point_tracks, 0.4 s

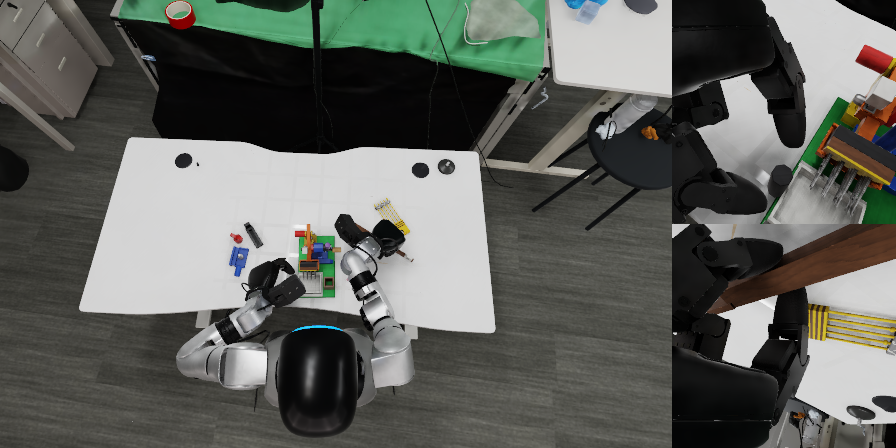R 126 51 1099, 1 35 93, 57 -77 28, 17, tips 5 74 132, 3 99 127, -42 45 65. L -127 159 1038, 48 30 83, 5 93 -37, 39, tips 12 -61 128, 11 -108 133, -36 -43 61. Camera 1091, 0 -36 -93
0: (382.7, 227.3, 0.987)
1: (375.2, 246.3, 1.094)
2: (381.8, 236.5, 1.105)
3: (0.005, 0.074, 0.132)
4: (0.003, 0.099, 0.127)
5: (-0.042, 0.045, 0.065)
10: (262.8, 272.8, 0.938)
11: (290.4, 291.5, 1.027)
12: (290.2, 270.8, 1.048)
13: (0.012, -0.061, 0.128)
14: (0.011, -0.108, 0.133)
15: (-0.036, -0.043, 0.061)

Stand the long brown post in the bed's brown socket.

0: (381.2, 231.9, 0.951)
1: (378.9, 245.0, 1.065)
2: (381.9, 238.9, 1.068)
3: (0.005, 0.073, 0.132)
10: (254.7, 267.5, 0.910)
11: (283.8, 287.5, 0.997)
12: (284.7, 267.3, 1.018)
13: (0.013, -0.061, 0.128)
14: (0.011, -0.107, 0.133)
15: (-0.036, -0.043, 0.060)
